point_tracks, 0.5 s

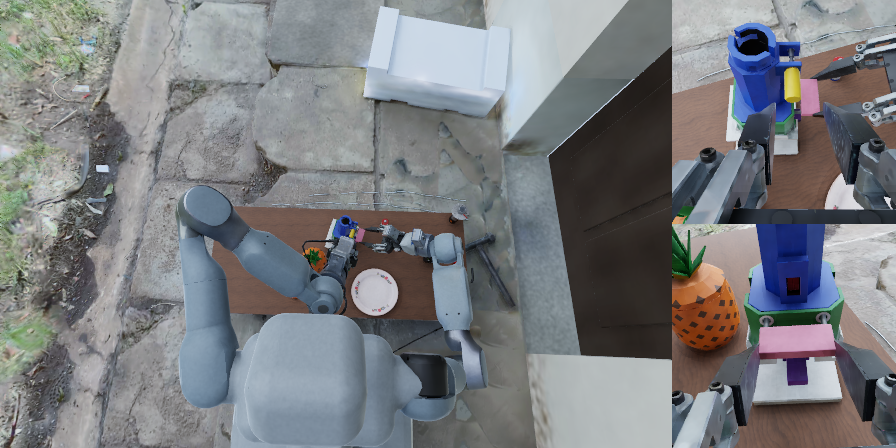R 98 43 1298, -84 -11 54, 31 -90 30, 50. L 42 57 1167, 24 -41 88, 94 31 -11, 31. Camera 1529, 0 -31 -95
0: (395.0, 240.8, 1.233)
1: (360.9, 245.2, 1.287)
2: (366.6, 227.3, 1.308)
10: (340.7, 260.9, 1.062)
11: (356.9, 244.5, 1.165)
12: (341.7, 239.4, 1.170)

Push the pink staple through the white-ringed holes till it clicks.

0: (392.5, 240.0, 1.234)
1: (358.9, 242.9, 1.289)
2: (363.7, 228.0, 1.306)
10: (340.8, 260.9, 1.062)
11: (356.7, 244.5, 1.165)
12: (341.9, 239.5, 1.170)
